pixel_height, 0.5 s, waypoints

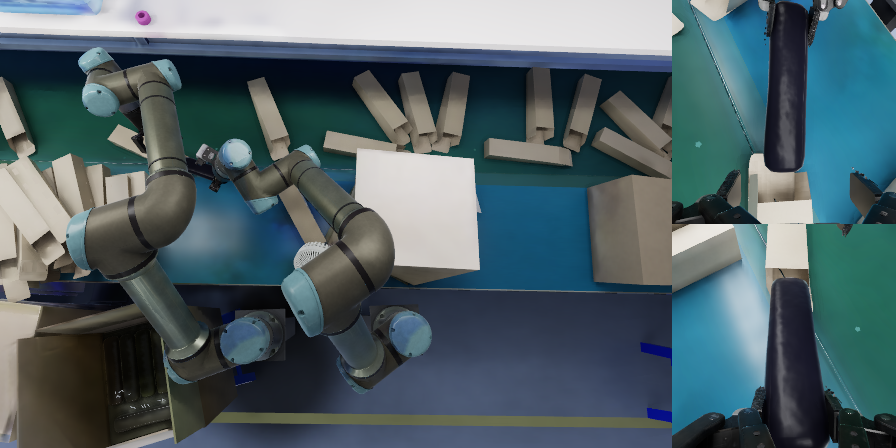R -346 1080 433, -40 90 19, 43 0 90, 47. L -508 1058 519, 29 89 -35, -44 -20 -88, 88. Camera 1194, 3 97 25, 100 -3 0

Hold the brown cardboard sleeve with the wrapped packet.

R226180103497500493485 L137139115529498499499
